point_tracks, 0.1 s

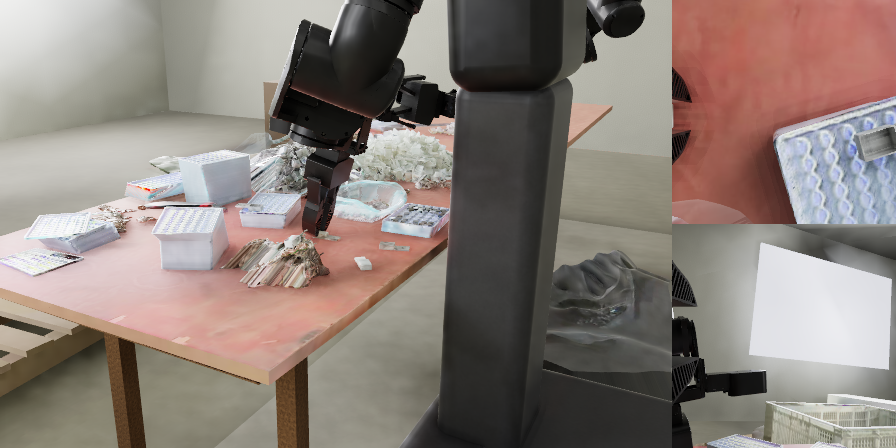R 61 -238 1212, -85 0 -53, -17 94 29, 34. L -38 8 1183, -21 89 41, 46 -28 84, 17. Camera 391, 0 -95 -31
0: (419.1, 102.2, 1.275)
1: (371.3, 81.7, 1.204)
2: (365.9, 110.4, 1.219)
10: (329.1, 167.3, 1.134)
11: (320.3, 225.4, 1.199)
12: (310.2, 231.2, 1.168)

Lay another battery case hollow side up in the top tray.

0: (419.2, 101.8, 1.274)
1: (370.9, 83.0, 1.205)
2: (366.2, 107.3, 1.218)
10: (329.2, 163.8, 1.133)
11: (319.1, 222.6, 1.195)
12: (310.6, 227.3, 1.169)
